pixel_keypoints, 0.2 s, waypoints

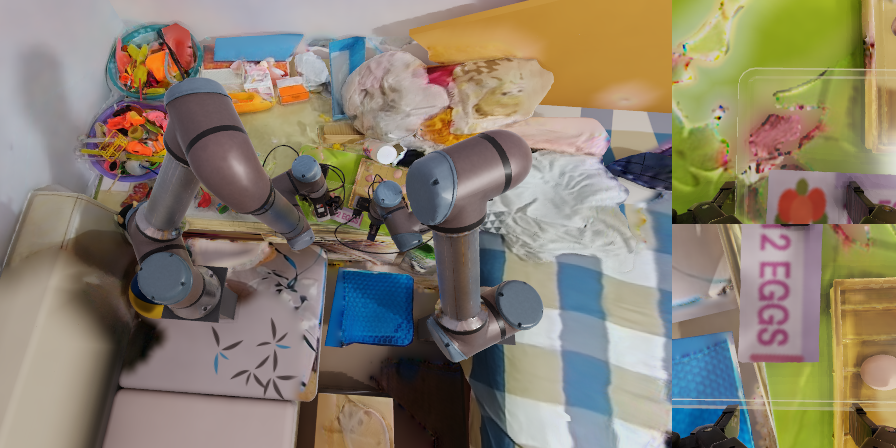R 138 -1 1321, -2 27 96, 32 -91 26, 88. L -42 -60 1321, 14 31 94, 95 22 -21, 87. Camera 1295, 1 -34 -94

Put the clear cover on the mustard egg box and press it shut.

R542488496533524496542482496 L481459495504484494472473496
